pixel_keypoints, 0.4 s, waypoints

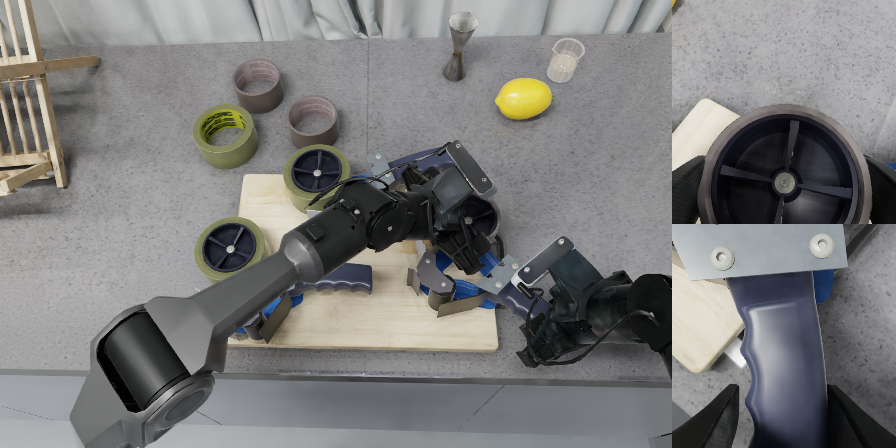R 261 121 671, -16 22 96, 80 -54 26, 42. L 180 -8 723, 66 1 75, 45 79 -41, 81. Camera 722, -7 -47 -88

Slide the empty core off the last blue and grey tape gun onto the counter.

R765635500692658503716627497 L583487495651529498614451491
